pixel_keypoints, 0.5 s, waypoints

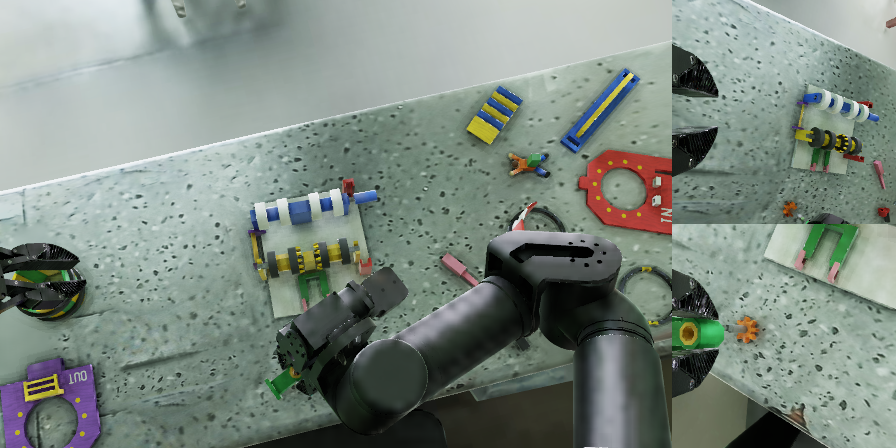R -56 213 903, -20 44 88, 61 76 -24, 26. L -352 67 827, 52 4 85, 41 86 -29, 26. Camera 1018, 0 -31 -95

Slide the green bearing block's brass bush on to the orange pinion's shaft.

R473681501454706497462724503 L147581500241601499231551501
